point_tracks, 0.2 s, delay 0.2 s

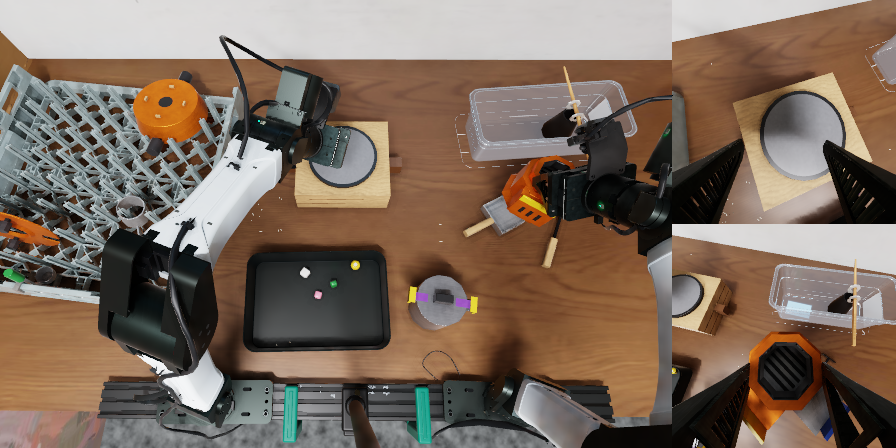R 355 -72 633, -14 -33 93, 98 -21 7, 68. L -26 -159 747, 27 -21 94, 93 31 -19, 79. Camera 789, 0 -33 -94
0: (619.7, 199.5, 0.521)
1: (532.9, 184.6, 0.630)
2: (584.9, 173.3, 0.636)
10: (299.4, 140.4, 0.634)
11: (346.5, 146.7, 0.737)
12: (298.0, 132.4, 0.756)

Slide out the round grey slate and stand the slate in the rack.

0: (619.9, 199.5, 0.521)
1: (545.1, 181.9, 0.631)
2: (572.9, 175.9, 0.635)
10: (337.9, 106.6, 0.651)
11: (368.9, 120.5, 0.766)
12: (318.0, 114.0, 0.774)
